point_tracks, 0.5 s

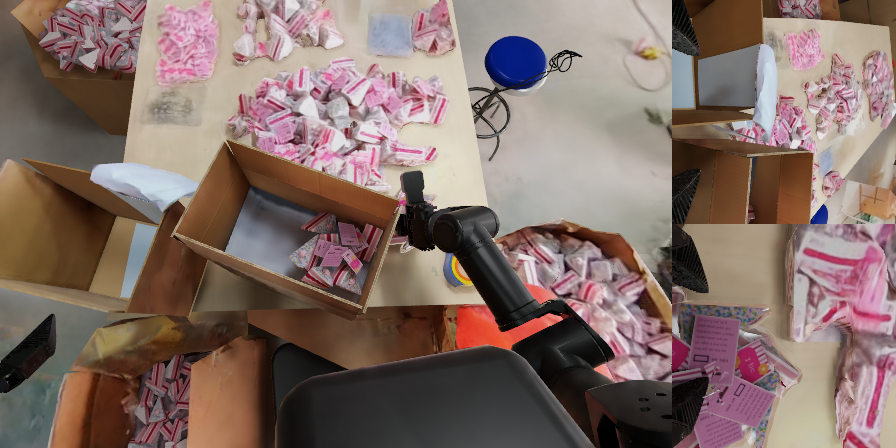R 177 -19 1000, -7 -11 99, 99 -13 5, 77. L -422 103 485, 20 -56 80, 97 25 -7, 95. Camera 1030, 0 -30 -95
0: (408.6, 221.8, 0.881)
1: (380.7, 219.6, 0.997)
2: (413.5, 215.3, 1.002)
10: (-61.4, 376.1, 0.389)
11: (71.9, 308.5, 0.481)
12: (-1.9, 287.0, 0.489)

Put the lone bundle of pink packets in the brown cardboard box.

0: (404.9, 224.8, 0.904)
1: (378.1, 222.3, 1.020)
2: (410.0, 218.1, 1.025)
